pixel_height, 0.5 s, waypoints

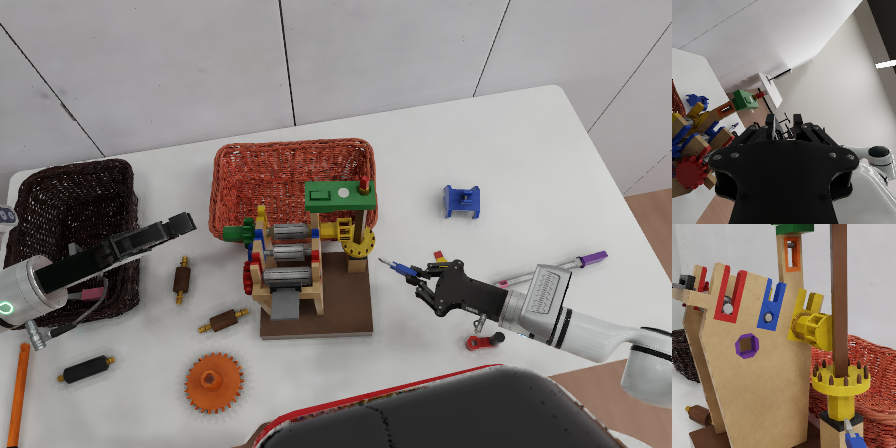R 125 679 250, -86 25 44, 46 3 89, 9. L -165 431 215, 90 -6 43, 15 -89 -43, 20. Camera 792, 0 89 45, 100 0 0

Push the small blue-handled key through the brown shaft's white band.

R414274108502501498491 L179226361500500500501
